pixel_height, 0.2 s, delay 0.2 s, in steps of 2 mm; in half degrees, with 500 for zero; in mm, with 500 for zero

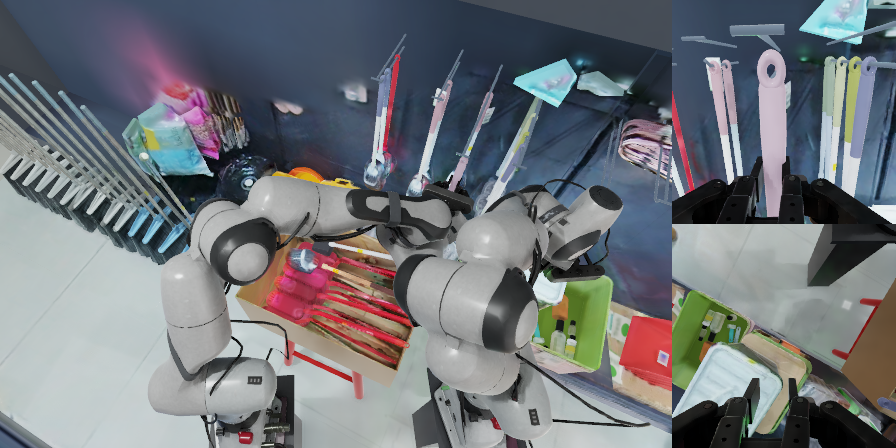R 540 1053 459, 1 100 -4, -100 1 -5, 30. L 305 916 673, 43 16 89, 90 2 -44, 20. Camera 1988, -2 86 51, 100 2 0

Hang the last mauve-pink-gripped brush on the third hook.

R540273468 L452181533497500498481
